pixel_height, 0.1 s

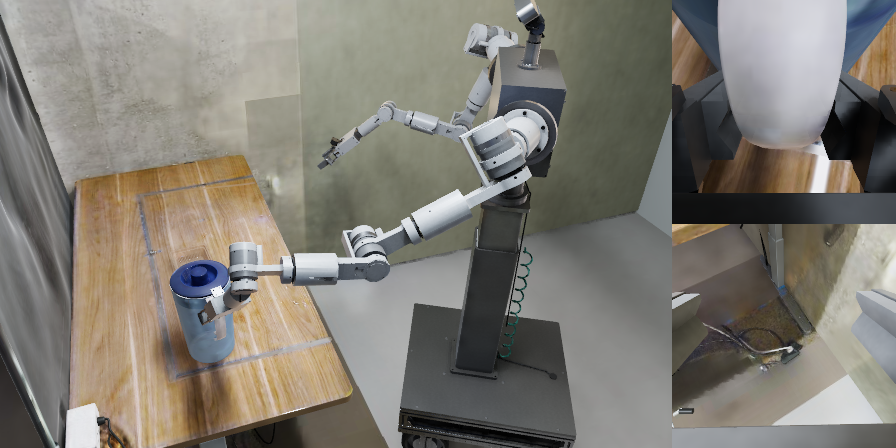R -60 1175 2173, -72 68 13, 18 0 98, 74. L -318 1083 1157, -35 75 56, 84 0 54, 32. Base. Camera 1288, 0 56 83, 100 0 0

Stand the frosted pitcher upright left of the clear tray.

R322162113500500500500 L216315205500500500539 B500500500
